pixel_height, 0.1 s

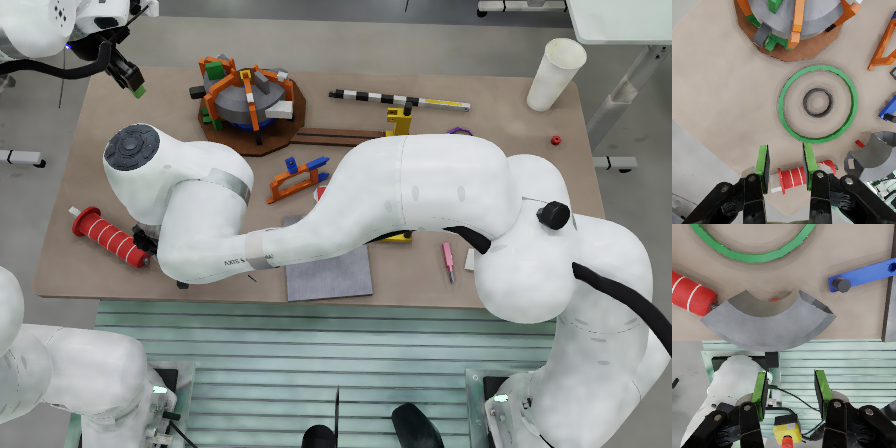R -247 879 358, -3 100 -1, 100 3 1, 44. L -361 768 646, 13 99 8, 78 -5 -63, 37. Camera 1036, 1 90 44, 100 -1 0

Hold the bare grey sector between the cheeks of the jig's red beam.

R177265141500504497501 L130086268500500500501
